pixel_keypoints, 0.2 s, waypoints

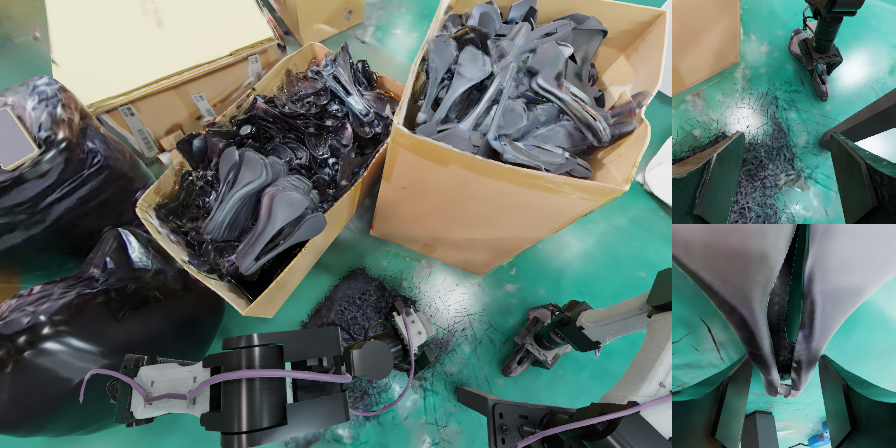R 569 390 920, 17 51 84, 64 59 -49, 54. L 187 233 643, 91 -21 36, 39 73 -57, 70. Camera 1063, -5 -37 -93

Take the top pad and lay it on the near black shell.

R706681502684684492694698514 L539697500600694503578639497
